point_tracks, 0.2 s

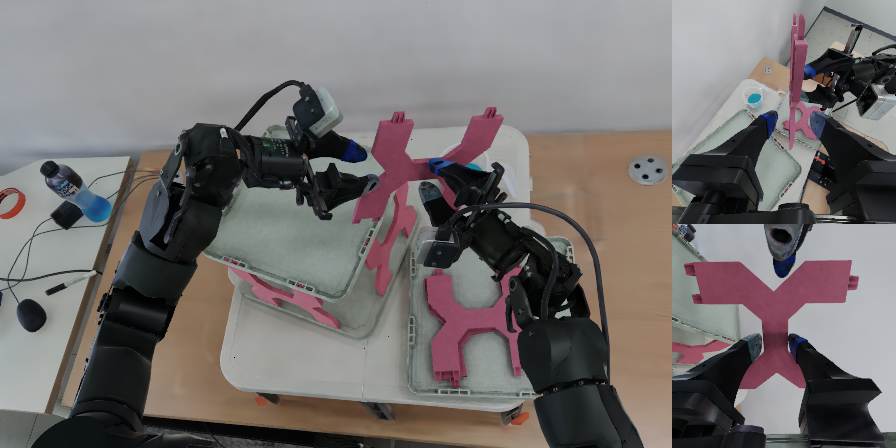R 118 -63 762, -59 -66 46, 17 -66 -73, 32. L 40 -68 737, 90 1 44, 29 75 -60, 42. Camera 993, -23 -46 -86
0: (496.1, 238.4, 0.707)
1: (423.1, 189.2, 0.781)
2: (434.8, 159.8, 0.743)
10: (276.5, 163.9, 0.684)
11: (376.5, 186.6, 0.718)
12: (360.6, 151.9, 0.755)

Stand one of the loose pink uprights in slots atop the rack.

0: (496.1, 238.5, 0.707)
1: (426.5, 180.6, 0.769)
2: (431.0, 169.3, 0.755)
10: (284.6, 163.9, 0.689)
11: (383.5, 186.8, 0.723)
12: (367.3, 152.6, 0.761)
